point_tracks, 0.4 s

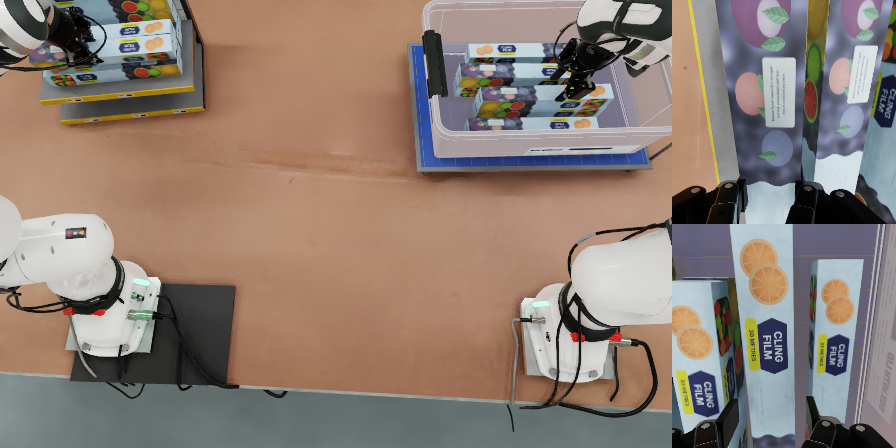R 542 -333 1157, -20 35 92, 4 94 -35, 60. L -574 -413 1137, 19 6 98, -12 -99 8, 37. Camera 1142, 0 -33 -94
0: (591.7, 55.0, 1.047)
1: (554.2, 74.5, 1.171)
2: (560.6, 101.9, 1.143)
10: (58.8, 29.1, 1.019)
11: (96.0, 40.6, 1.139)
12: (97.9, 63.5, 1.134)

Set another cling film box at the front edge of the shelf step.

0: (592.5, 57.2, 1.049)
1: (555.0, 75.5, 1.172)
2: (561.0, 103.2, 1.146)
10: (57.2, 30.6, 1.020)
11: (95.3, 49.5, 1.138)
12: (95.9, 57.5, 1.137)
